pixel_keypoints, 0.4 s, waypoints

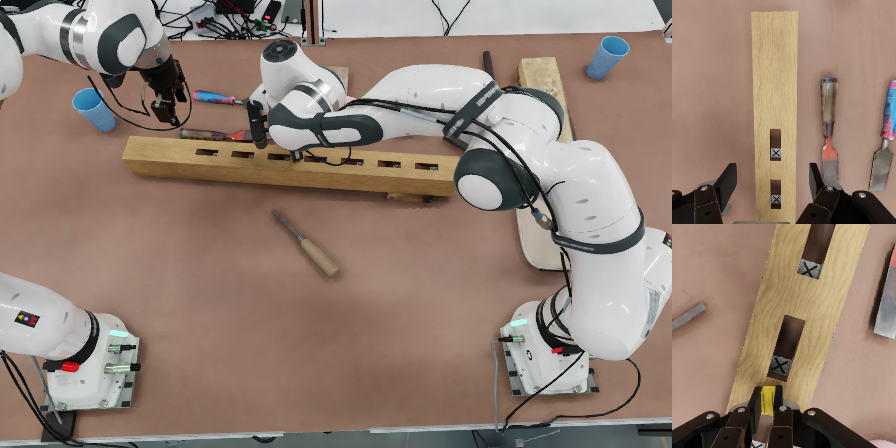R -106 -180 1152, 0 43 90, -23 -88 41, 16. L -375 -268 1046, 0 43 90, 8 -90 43, 70. Camera 1073, 1 -43 -90

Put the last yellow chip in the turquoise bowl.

R463337480467387485466377479 L326278500349314498340354502
